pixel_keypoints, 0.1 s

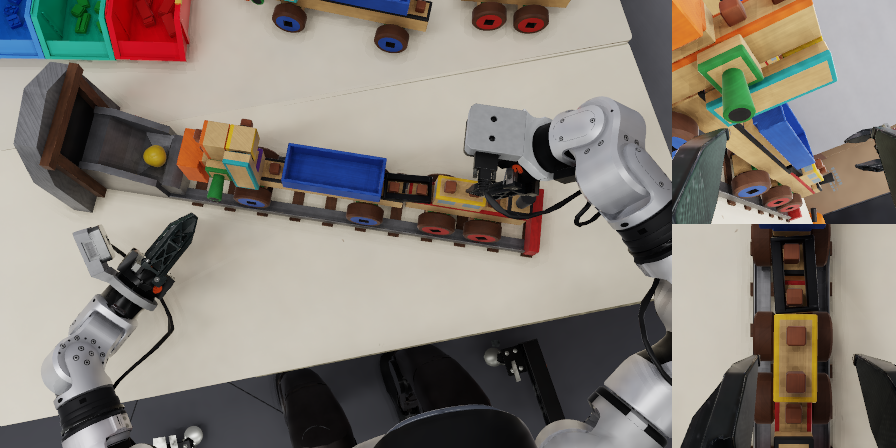R 162 -62 671, -50 13 86, 15 -96 23, 43. L -177 -2 698, 61 -78 14, 29 6 -96, 64. Camera 822, 0 -23 -97

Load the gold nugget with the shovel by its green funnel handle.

R736390514643460506647389505 L291621513339488507347495515
